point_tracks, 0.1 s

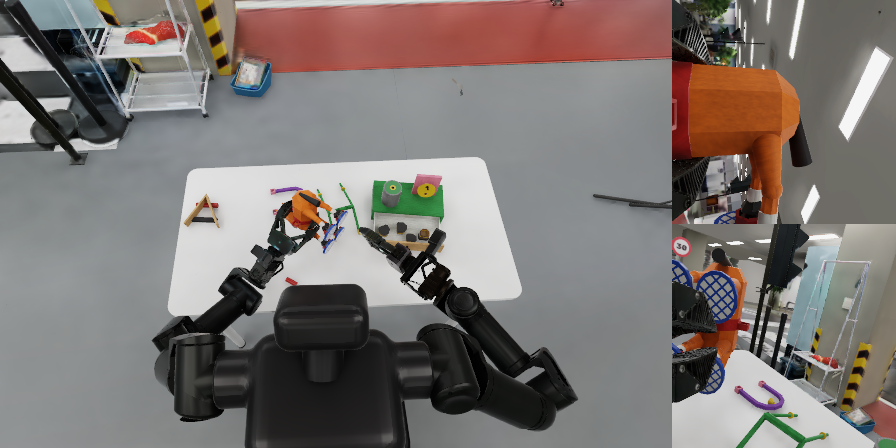R 78 23 1149, -70 -51 50, 31 41 86, 14. L -81 -58 1188, 57 -82 0, 80 56 -23, 72. Camera 1280, 0 -47 -88
0: (394.4, 254.6, 1.089)
1: (361.2, 229.7, 1.134)
2: (364.1, 234.3, 1.163)
10: (286.7, 237.3, 1.187)
11: (321.4, 213.2, 1.177)
12: (297.6, 196.6, 1.198)

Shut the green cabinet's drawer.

0: (398.4, 259.3, 1.101)
1: (368.1, 235.8, 1.164)
2: (370.7, 238.2, 1.180)
10: (289.9, 240.1, 1.191)
11: (320.2, 213.3, 1.192)
12: (306.9, 203.5, 1.196)
